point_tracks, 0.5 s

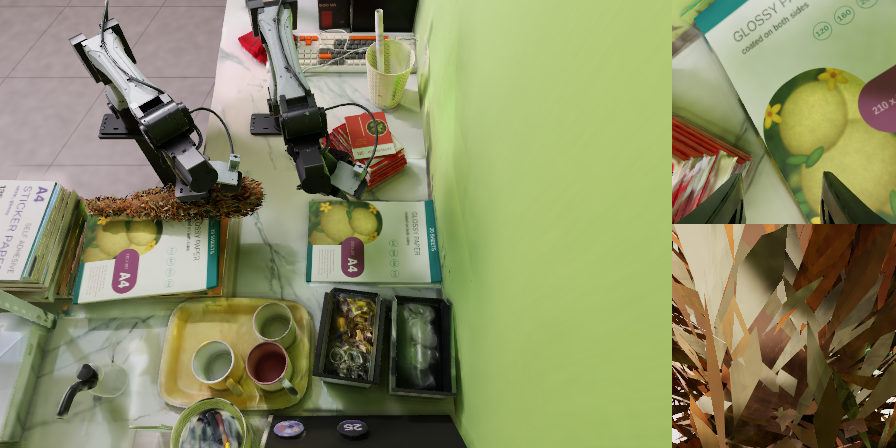R -294 -57 1006, 5 51 86, 10 85 -51, 42. L 30 -79 1026, 55 42 73, -49 86 -12, 39. Camera 1014, 0 -45 -89
0: (186.8, 165.3, 0.903)
1: (205.4, 187.4, 1.022)
2: (204.0, 210.2, 0.991)
10: (318.9, 162.2, 0.939)
11: (342.7, 200.4, 1.022)
12: (355.4, 178.3, 1.029)

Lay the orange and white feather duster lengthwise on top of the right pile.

0: (160.7, 187.7, 0.874)
1: (182.8, 214.3, 0.985)
2: (180.5, 229.5, 0.963)
10: (305.8, 160.6, 0.967)
11: (336.4, 188.8, 1.057)
12: (348.7, 166.2, 1.047)
